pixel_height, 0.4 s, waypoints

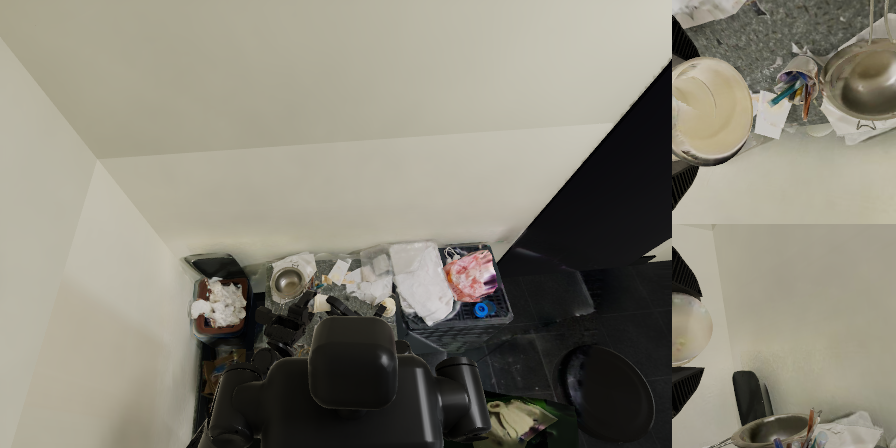R -21 1297 466, -78 -7 62, -16 98 -9, 56. L -70 1288 464, 38 64 67, 11 -75 65, 69. Camera 1495, 1 85 52, 100 -1 0

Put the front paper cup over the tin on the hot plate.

R326302202500500500480 L313302207500500500493
